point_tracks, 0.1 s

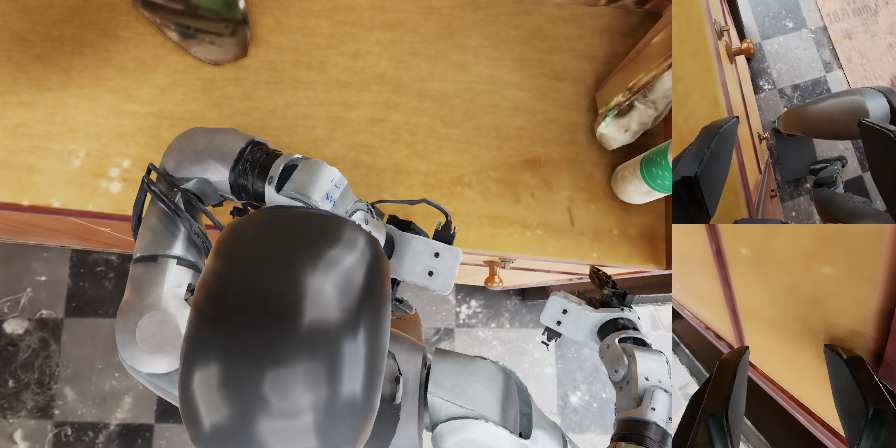R 374 89 748, 8 -49 87, 20 -84 -50, 40. L 103 70 627, 57 40 71, -37 91 -21, 70. Camera 863, 0 -16 -99
0: (621.5, 339.6, 0.644)
1: (579.7, 299.5, 0.763)
2: (597.9, 267.5, 0.733)
10: (368.0, 244.3, 0.541)
11: (406.8, 314.4, 0.617)
12: (430.8, 247.0, 0.636)

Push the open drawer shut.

0: (630.1, 361.2, 0.623)
1: (585.9, 313.9, 0.741)
2: (605.4, 282.2, 0.709)
10: (367.8, 244.5, 0.541)
11: (406.6, 315.0, 0.617)
12: (430.8, 246.8, 0.637)
